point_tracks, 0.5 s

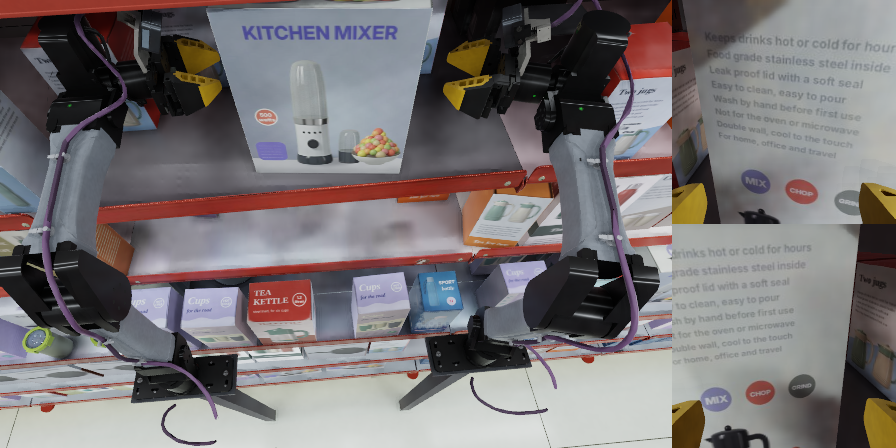R 181 -233 583, -97 -19 13, 23 -82 52, 69. L -192 -239 590, 98 -17 9, 20 82 -53, 67. Camera 840, -2 -51 -86
0: (534.8, 83.4, 0.567)
1: (451.3, 90.8, 0.560)
2: (455.5, 55.0, 0.606)
10: (132.8, 80.7, 0.579)
11: (212.9, 87.6, 0.567)
12: (211.7, 53.8, 0.613)

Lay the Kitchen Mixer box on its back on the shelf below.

0: (530.4, 73.6, 0.568)
1: (448.1, 83.2, 0.558)
2: (450.1, 47.5, 0.603)
10: (138.9, 70.1, 0.583)
11: (216.8, 80.8, 0.567)
12: (218.5, 46.0, 0.612)
